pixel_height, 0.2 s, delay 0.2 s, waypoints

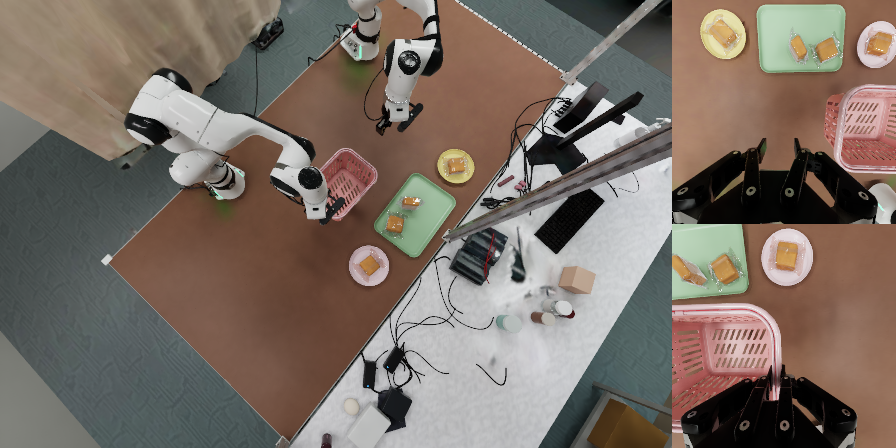R -74 1135 320, 1 100 2, -66 2 -75, 15. L 196 1070 631, -4 100 -4, -64 -6 -77, 50. Camera 1405, 0 98 21, 100 0 0

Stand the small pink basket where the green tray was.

R334192270503506498485 L385129333500500499499
